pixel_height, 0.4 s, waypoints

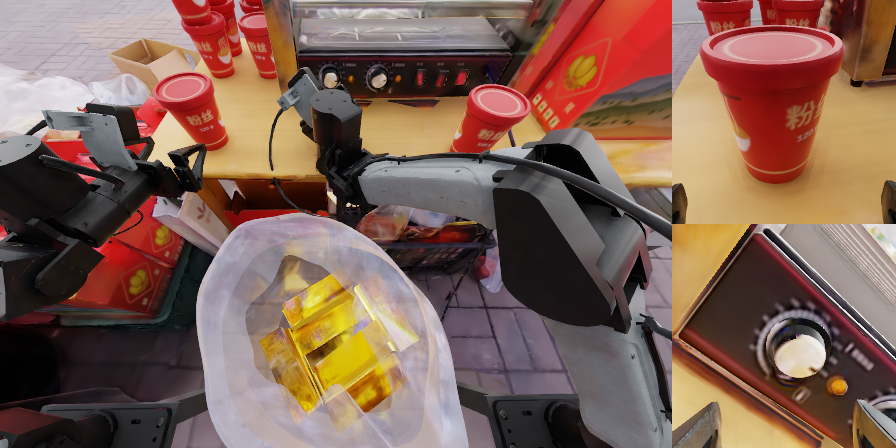R -11 282 463, -4 1 100, 74 -67 4, 65. L -281 272 306, 17 16 97, 99 -1 -17, 98. Camera 344, 1 87 49, 100 -1 0

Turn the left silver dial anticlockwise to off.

R331098071498503584501 L172147072501500500501
